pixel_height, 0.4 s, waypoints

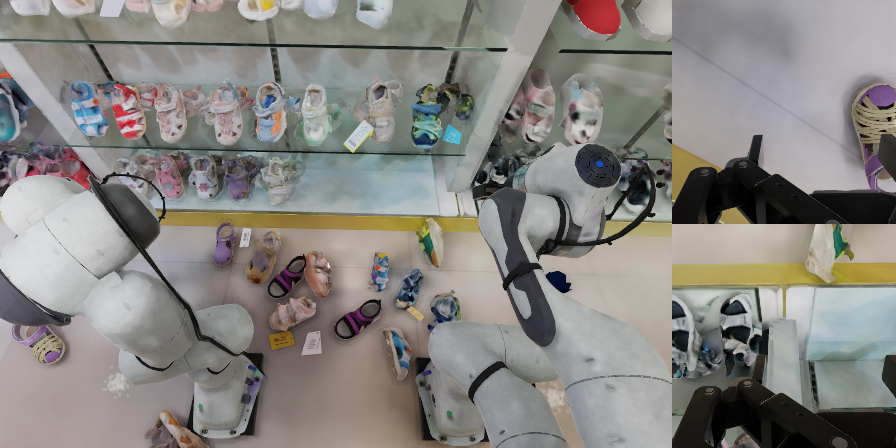R 387 703 529, 1 87 48, -100 0 3, 88. L -616 968 521, -3 100 9, -84 2 -55, 87. Camera 1108, 0 84 54, 100 0 0

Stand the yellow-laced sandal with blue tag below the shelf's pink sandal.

R497197405 L093261123497469501501
